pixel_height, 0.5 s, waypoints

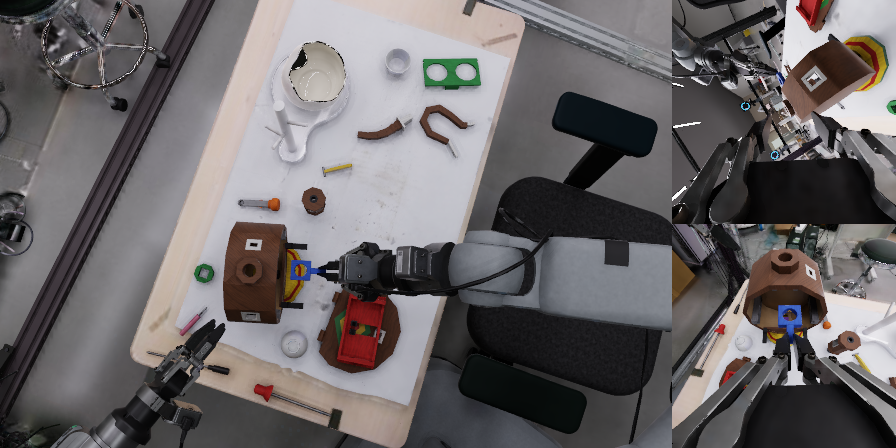R -17 846 34, -71 70 4, 5 0 100, 9. L -187 803 -56, 59 26 76, -45 89 5, 56. Camera 1037, 1 99 13, 100 -1 0

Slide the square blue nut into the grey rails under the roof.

R317273196500500500491 L215327234500500500501
